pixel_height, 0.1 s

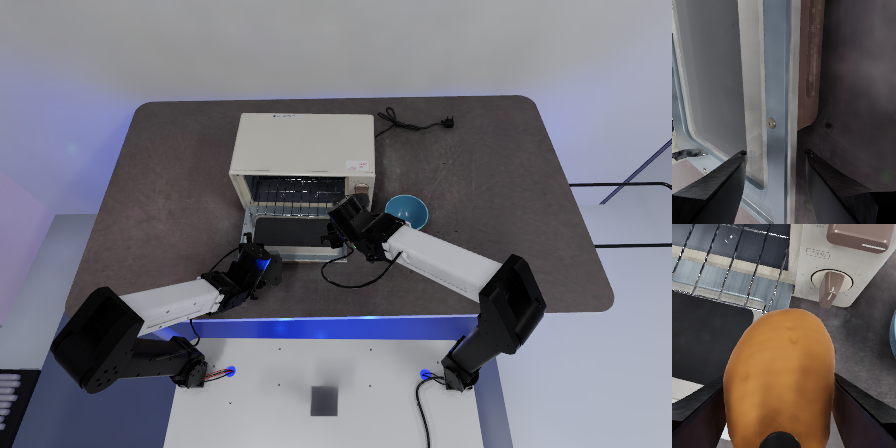R 36 795 449, -11 80 59, 98 -1 19, 58. L -213 878 416, 1 69 73, -1 73 -69, 38. Camera 917, -1 86 50, 100 1 0

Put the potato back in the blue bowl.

R367227122499499499459 L257256039500500500501
